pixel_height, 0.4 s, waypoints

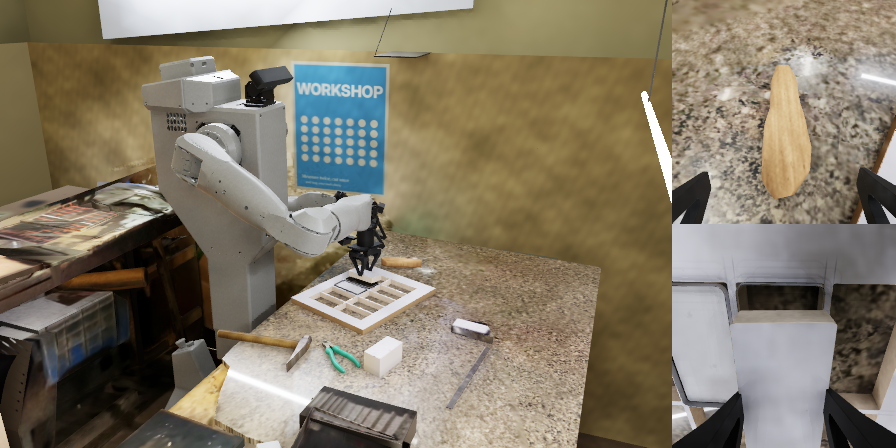R 95 813 1777, -1 100 -9, 68 8 73, 47. L 166 782 1964, 75 65 -13, -17 0 -99, 90. Base. Head -6 50. Camera 873, 0 34 94, 100 0 0

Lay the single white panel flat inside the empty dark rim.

R363273052500500500480 L383241091499499500499 B500500500
